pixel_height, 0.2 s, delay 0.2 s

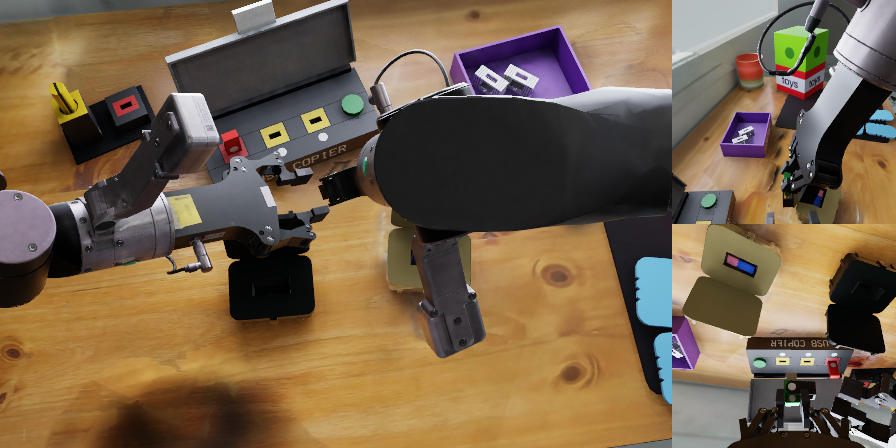R 23 620 285, -15 91 38, -92 1 -39, 15. L -30 625 267, 83 44 35, 39 1 -92, 34. Camera 812, 0 93 36, 100 0 0

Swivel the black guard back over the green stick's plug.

R361177192500500500485 L305198185500500500500
